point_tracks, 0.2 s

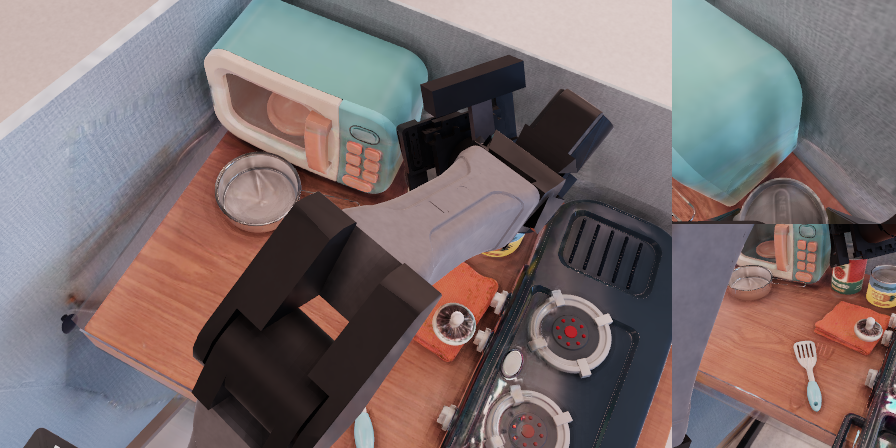R 117 -60 803, -32 -42 85, 92 -34 18, 73. Camera 749, 0 -46 -89
0: (494.8, 213.3, 0.701)
1: (402.7, 183.5, 0.795)
2: (477.7, 156.6, 0.812)

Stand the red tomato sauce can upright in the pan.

0: (494.1, 214.4, 0.702)
1: (402.5, 185.3, 0.797)
2: (477.4, 159.0, 0.814)
